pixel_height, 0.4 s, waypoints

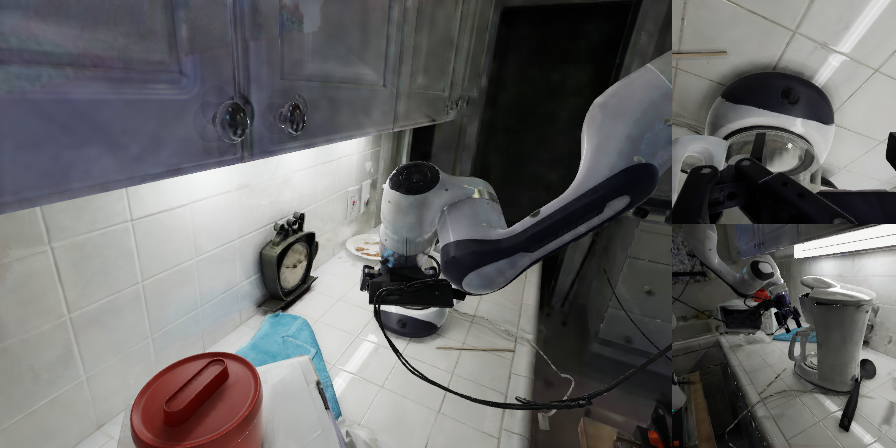R 143 416 655, 9 87 48, -100 6 8, 88. Camera 550, 1 36 93, 100 -4 0

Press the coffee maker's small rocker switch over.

R400299133500499497501
